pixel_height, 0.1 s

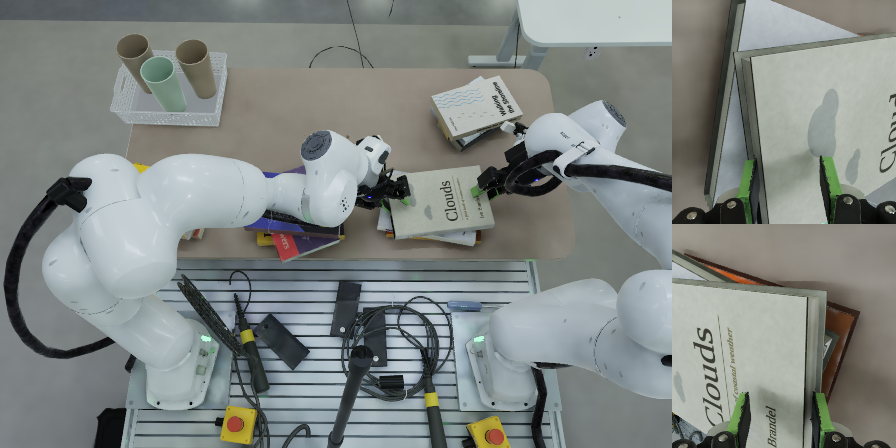R 359 1086 550, -54 84 -6, 84 54 9, 46. L 147 1084 524, 54 84 6, 84 -54 9, 45. Camera 1171, 0 92 40, 100 0 0

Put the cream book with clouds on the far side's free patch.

R478195086500500500499 L401202090500500499501
